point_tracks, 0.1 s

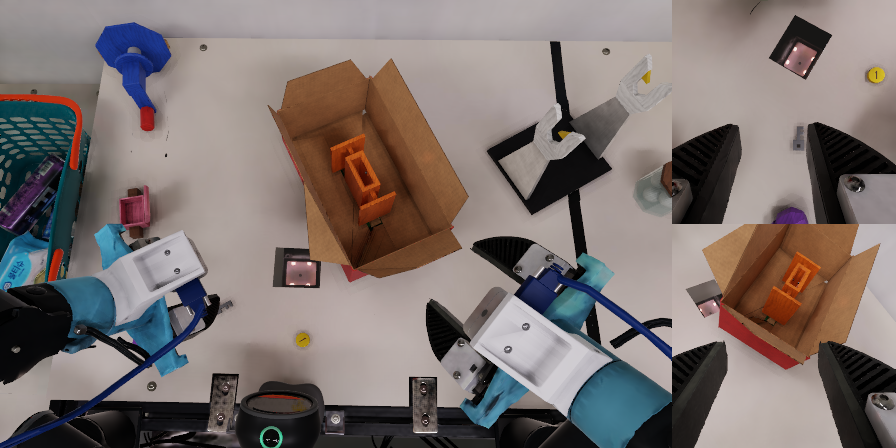R 125 58 461, -42 -41 81, 58 -81 -11, 61. L -169 71 569, 36 -3 93, 48 86 -16, 43. Camera 700, -1 -27 -96
0: (562.7, 362.4, 0.364)
1: (438.5, 315.7, 0.465)
2: (488.5, 250.0, 0.457)
10: (117.4, 300.1, 0.457)
11: (207.7, 305.7, 0.564)
12: (185.4, 259.7, 0.574)

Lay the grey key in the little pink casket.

0: (563.1, 362.4, 0.364)
1: (439.0, 315.3, 0.465)
2: (488.4, 250.4, 0.456)
10: (119.1, 308.9, 0.477)
11: (204.1, 317.3, 0.583)
12: (183.2, 272.5, 0.595)
